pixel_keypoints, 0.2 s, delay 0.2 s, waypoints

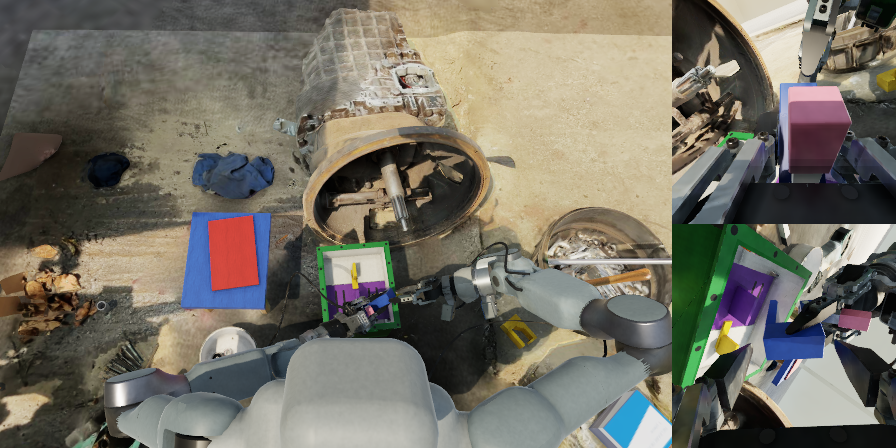R 151 183 1355, -90 21 37, -33 19 -92, 70. L 129 187 1360, 80 -46 38, 49 87 1, 26. Camera 1583, -1 -38 -93

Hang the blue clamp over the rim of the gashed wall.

R596596507555600508546618503 L513646500552615500548604500
